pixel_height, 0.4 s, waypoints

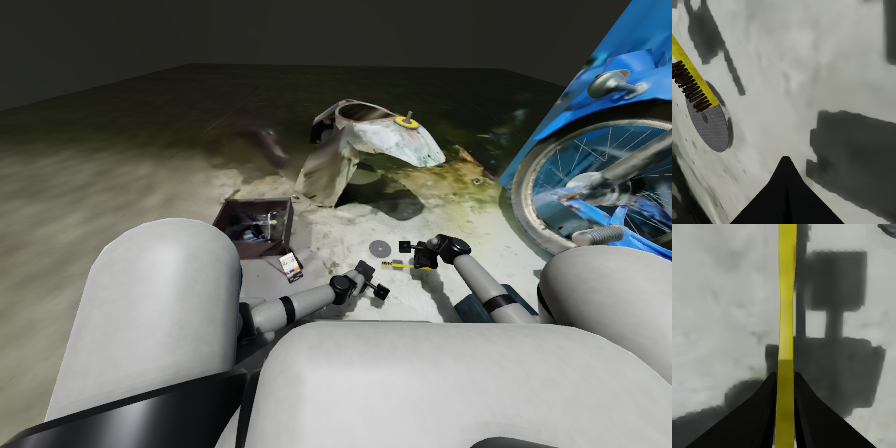R 329 663 396, -15 99 3, 22 1 97, 11. L 131 691 368, 42 77 48, -50 64 -58, 0. Base. Camera 739, 1 73 68, 100 -1 0

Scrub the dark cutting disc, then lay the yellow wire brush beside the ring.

R414265077499492496489 L367275048 B500500500
